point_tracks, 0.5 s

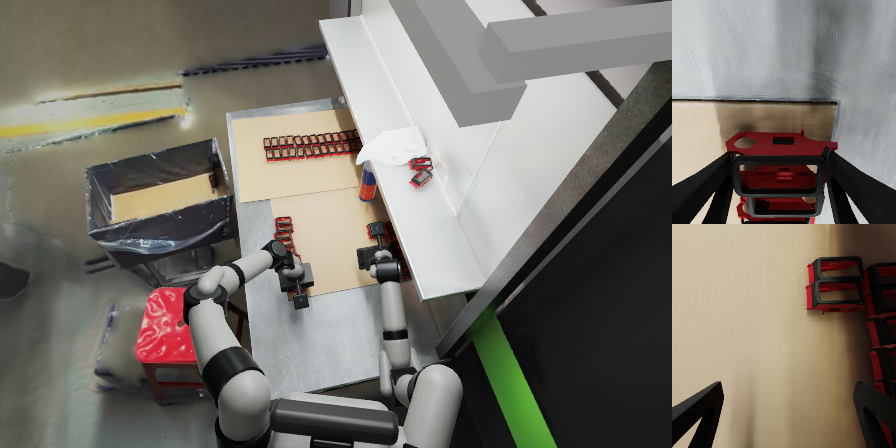R 119 90 1335, -17 -13 98, 97 -18 15, 82. L -126 202 1329, -3 54 84, -97 18 -15, 55. Camera 1256, 3 -55 -84
0: (383.6, 259.8, 1.217)
1: (357.8, 254.8, 1.327)
2: (388.1, 249.0, 1.342)
10: (295.0, 270.3, 1.227)
11: (285.3, 289.1, 1.323)
12: (308.4, 284.4, 1.334)

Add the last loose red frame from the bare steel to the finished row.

0: (383.6, 259.8, 1.217)
1: (357.7, 254.9, 1.327)
2: (388.1, 249.0, 1.342)
10: (295.5, 270.5, 1.230)
11: (286.3, 289.4, 1.325)
12: (308.8, 285.0, 1.336)
